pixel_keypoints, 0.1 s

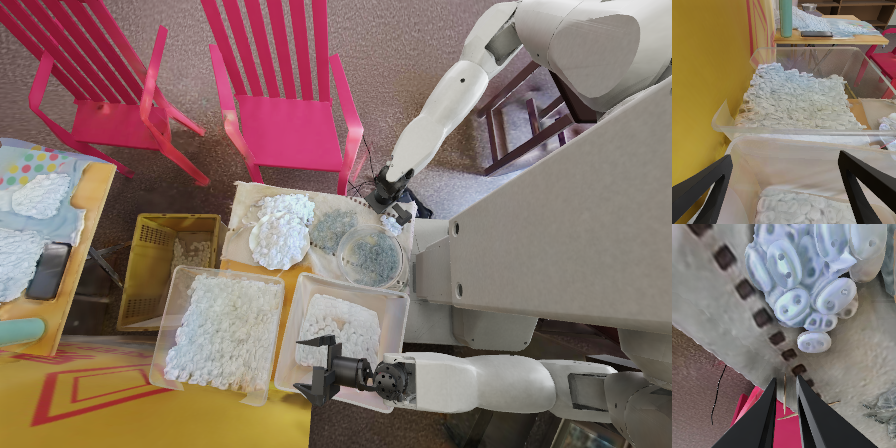R 143 -62 906, 0 24 97, -78 61 -16, 17. L -84 324 634, -93 3 36, 6 -97 24, 89. Camera 875, 0 -25 -97

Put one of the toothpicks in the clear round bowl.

R549453500546468499540476501 L513720500
